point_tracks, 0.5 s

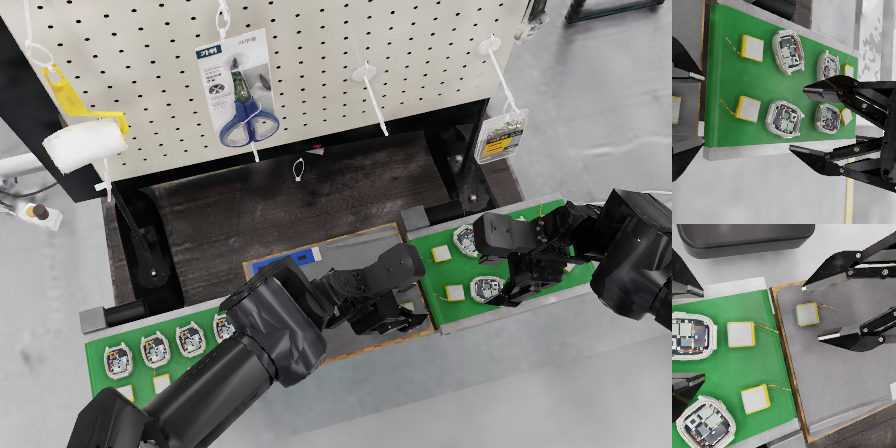R 237 86 1096, -42 40 82, -5 -91 42, 57. L 111 116 1090, 67 8 74, 33 86 -39, 42. Camera 1198, 0 -42 -91
0: (545.2, 252.0, 0.998)
1: (496.8, 305.4, 1.080)
2: (489.6, 257.6, 1.112)
10: (358.5, 301.1, 1.001)
11: (417.8, 320.2, 1.078)
12: (402.6, 282.8, 1.102)

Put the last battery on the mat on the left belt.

0: (545.2, 252.0, 0.998)
1: (496.8, 305.6, 1.080)
2: (489.5, 257.3, 1.112)
10: (357.1, 306.2, 1.019)
11: (415.4, 324.5, 1.096)
12: (400.7, 288.0, 1.120)
